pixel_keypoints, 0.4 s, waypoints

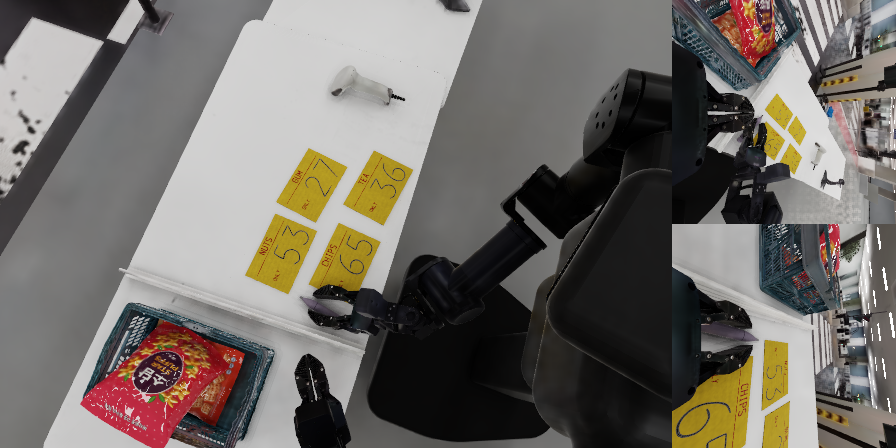R -44 187 1010, -85 -5 52, 26 -90 34, 32. L -52 264 816, -23 -52 82, 96 -28 8, 0. Camera 1044, 0 -27 -96

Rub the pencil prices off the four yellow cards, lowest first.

R529641504482629509484617496 L485795500
